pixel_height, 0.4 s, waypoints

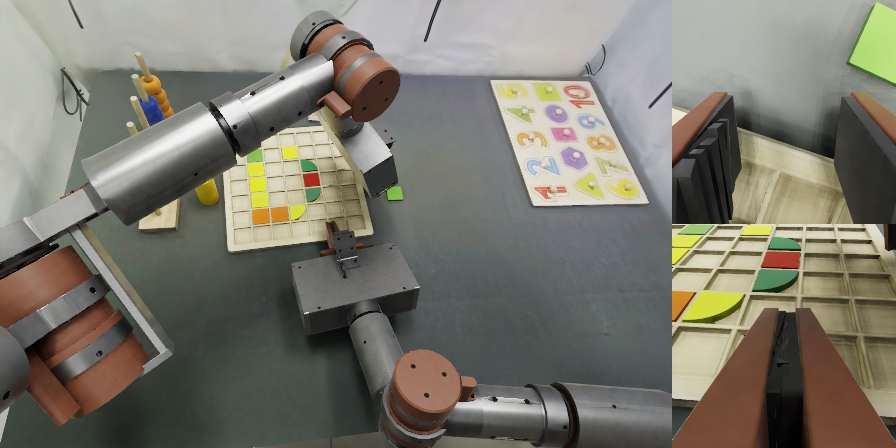R 43 535 265, -23 37 90, 97 0 25, 0. L 96 533 374, 31 94 14, 49 -3 -87, 31. Camera 564, 8 88 46, 100 -9 0

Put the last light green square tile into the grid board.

L392179037504532492499
